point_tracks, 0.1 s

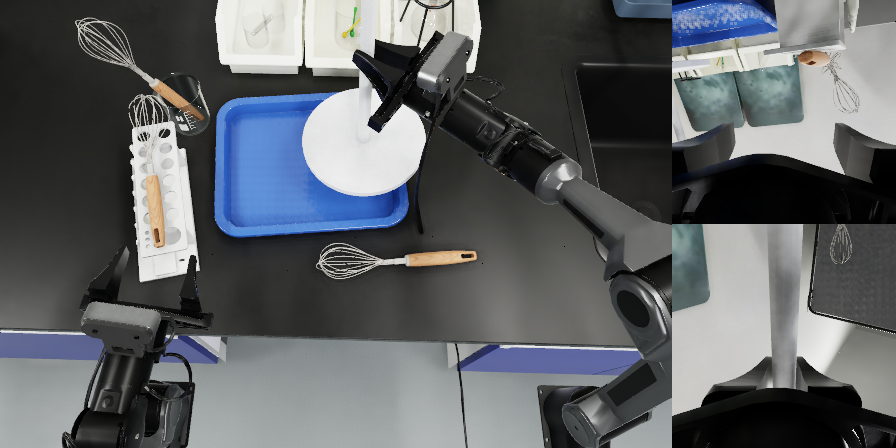R 40 -222 654, -82 -57 7, -56 77 -30, 18. L -243 50 682, 11 -90 43, -99 -16 -7, 86. Camera 807, 1 -40 -92
0: (443.9, 104.0, 0.645)
1: (374.8, 43.9, 0.659)
2: (358.9, 63.7, 0.648)
10: (132.4, 349.2, 0.630)
11: (118.1, 254.9, 0.678)
12: (196.5, 266.5, 0.686)

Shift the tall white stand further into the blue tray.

0: (397.7, 116.8, 0.654)
1: (332.1, 55.6, 0.665)
2: (322.6, 65.0, 0.659)
